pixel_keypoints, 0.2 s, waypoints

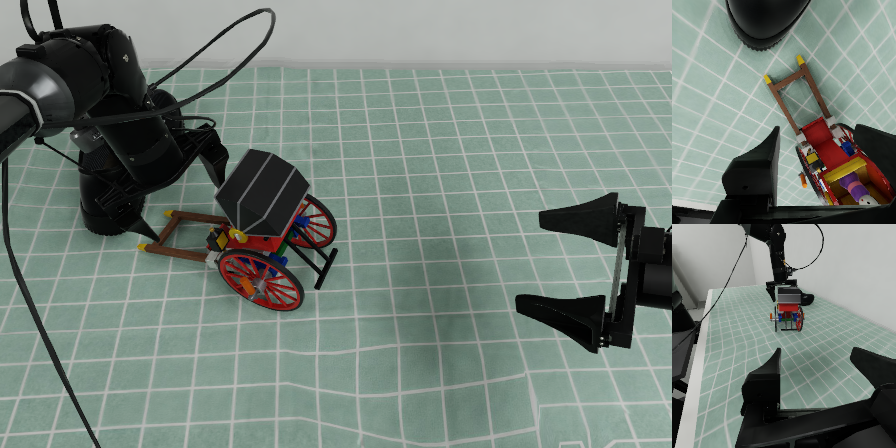R 193 34 497, -86 -9 51, 41 -71 57, 99. L -182 -21 635, 14 55 82, 74 -61 28, 90. Camera 577, 1 -63 -77

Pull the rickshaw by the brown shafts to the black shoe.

R854580500691632497715485503 L300354477386413484308500487
